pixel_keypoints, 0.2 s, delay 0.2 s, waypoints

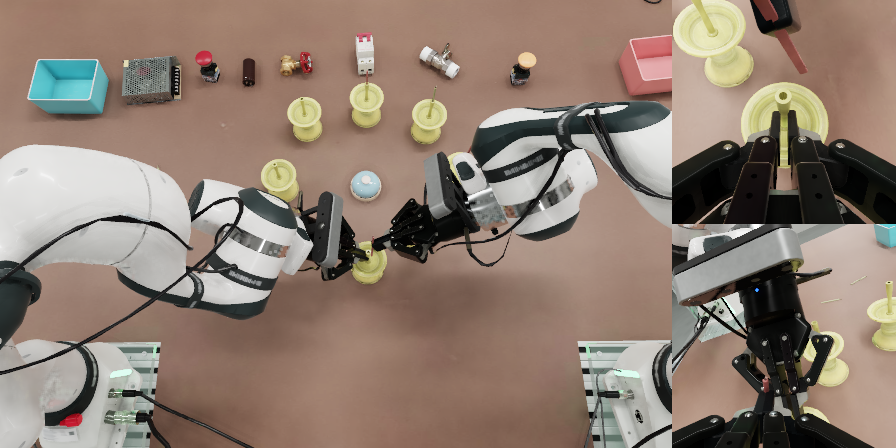R 78 36 914, -83 35 44, 2 -76 65, 3. L 48 60 987, 74 27 62, -9 95 -31, 7. Camera 1051, -4 -32 -95

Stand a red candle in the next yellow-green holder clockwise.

R599491515539532516538521512 L476524503523557504524542502
